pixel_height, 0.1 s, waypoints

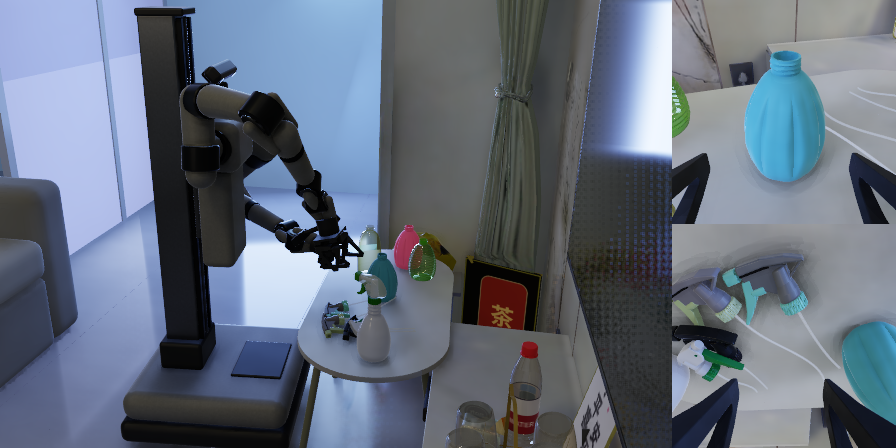R 5 727 1677, 25 97 -8, 29 1 96, 52. L 51 774 1822, 87 18 -47, -47 0 -88, 90. Camera 876, 0 34 94, 100 0 0

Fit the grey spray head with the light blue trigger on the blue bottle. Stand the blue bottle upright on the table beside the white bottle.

R338276109501453500501 L354259103499501500501
